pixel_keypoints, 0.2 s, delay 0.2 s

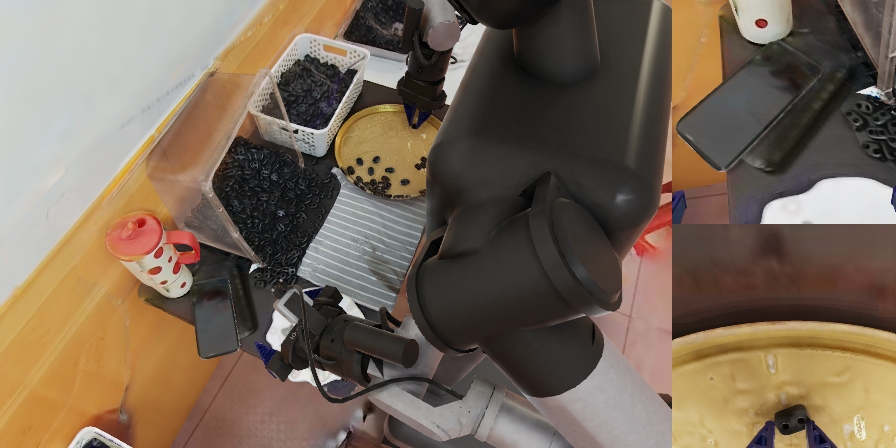R 200 -254 1157, 0 52 86, 83 48 -29, 17. L -100 165 789, -71 -11 70, 55 -70 45, 103. Camera 879, 0 -51 -86

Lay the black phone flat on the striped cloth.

R588284481570334485589347481 L450642482433590495410687520
